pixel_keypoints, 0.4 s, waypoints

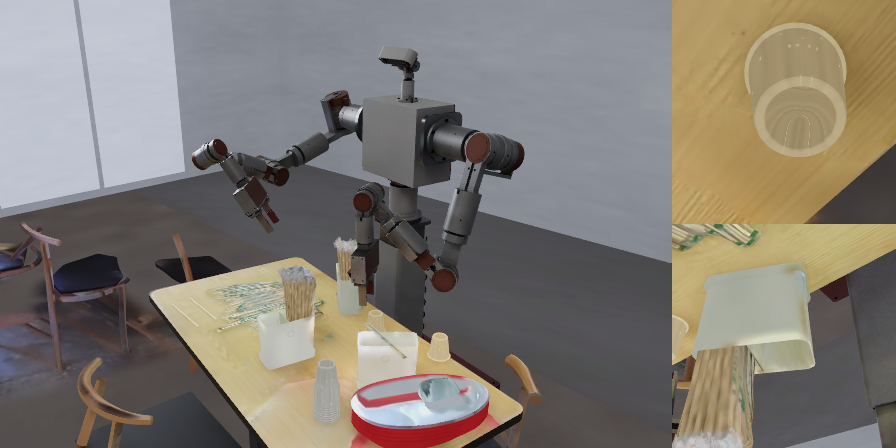R -212 -1 1950, 55 80 24, 11 -35 93, 82. L 92 216 1780, 4 94 33, 32 -33 89, 70. Camera 933, 0 -94 -34

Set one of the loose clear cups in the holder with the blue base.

R415456500433509498439491502 L538576508542620506535639511
